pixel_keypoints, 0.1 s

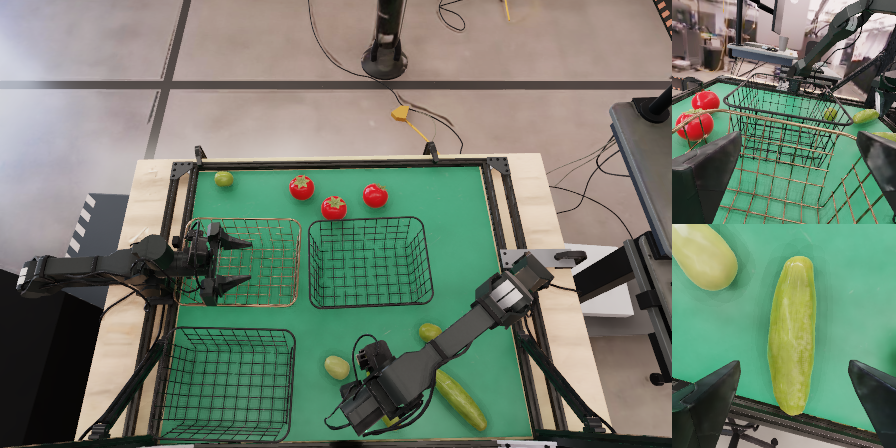R 101 352 876, -1 40 92, 94 -30 14, 74. L -202 83 923, 100 -3 9, 7 82 -57, 80. Camera 1033, -1 -43 -90

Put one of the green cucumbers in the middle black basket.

R554742500526757501569732499 L357558500
